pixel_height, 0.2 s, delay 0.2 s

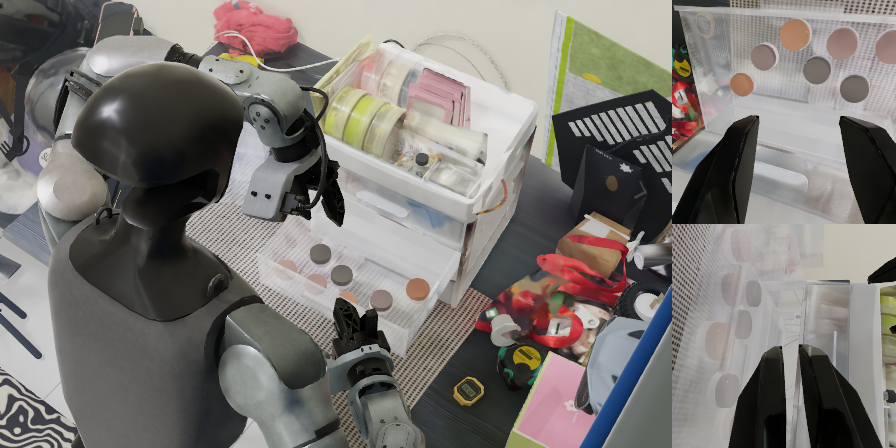R 8 939 573, -27 23 94, 3 -97 25, 8. L -18 872 664, 28 94 -18, -81 33 49, 42. Camera 1093, 0 80 60, 100 0 0

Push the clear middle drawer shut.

R330314131499508488497 L323214225500500499501
